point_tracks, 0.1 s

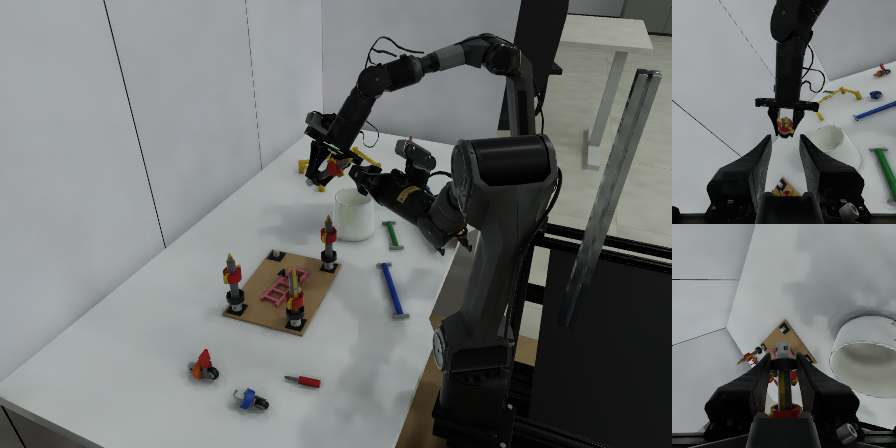R -38 -99 1053, -50 86 10, 72 35 60, 31. L 52 -91 954, -54 -41 74, 71 25 66, 36. Camera 643, 0 -84 -55
0: (347.1, 124.9, 1.040)
1: (308.4, 170.8, 1.037)
2: (326.7, 180.9, 1.068)
10: (404.8, 198.9, 0.866)
11: (373.5, 179.8, 0.972)
12: (353.6, 170.4, 0.936)

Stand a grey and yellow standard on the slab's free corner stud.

0: (347.8, 127.3, 1.042)
1: (311.8, 174.7, 1.043)
2: (326.5, 182.4, 1.066)
10: (404.8, 198.9, 0.866)
11: (373.3, 179.7, 0.972)
12: (353.5, 170.3, 0.936)
